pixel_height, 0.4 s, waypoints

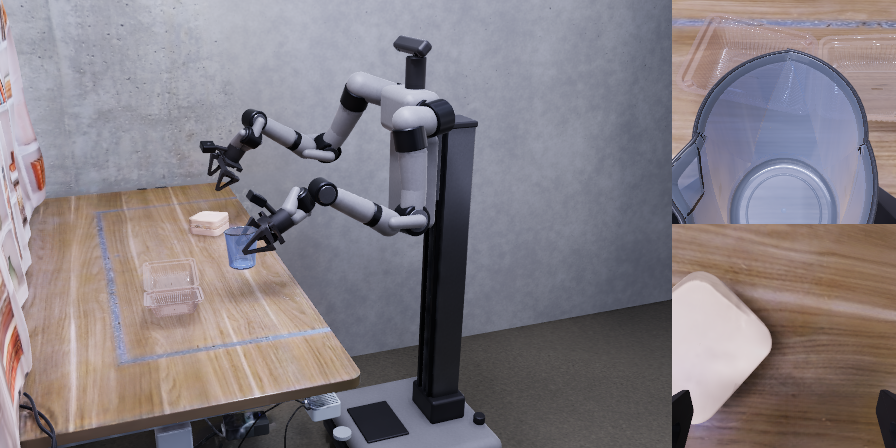R -384 640 2160, -59 81 -1, -40 -28 87, 89. L -230 657 1641, -82 47 -33, -37 1 93, 61. Base. Camera 791, 0 34 94, 100 0 0

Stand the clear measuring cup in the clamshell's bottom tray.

R215180151500500500499 L245246138499498500497 B500500500
